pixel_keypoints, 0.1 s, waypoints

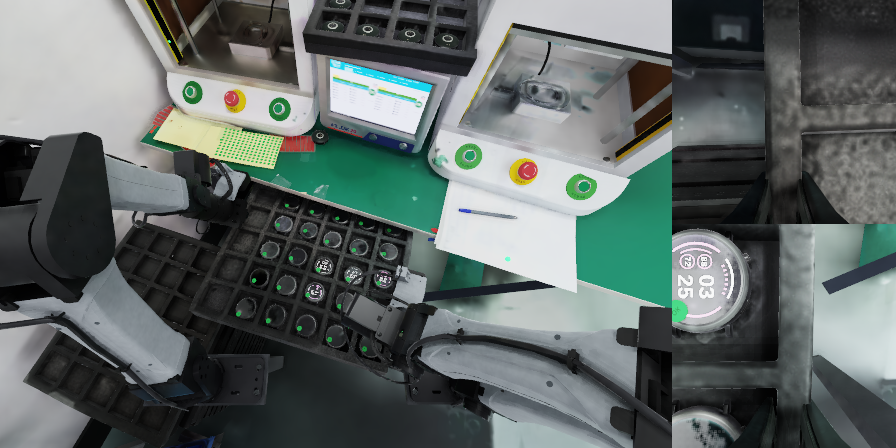R 130 190 583, 13 8 99, 96 23 -15, 15. L -246 -27 695, 17 7 98, 96 23 -18, 15. Camera 569, 0 -42 -91

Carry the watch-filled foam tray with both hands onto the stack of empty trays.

R564654489553624489562628494 L375467475407476482400474478
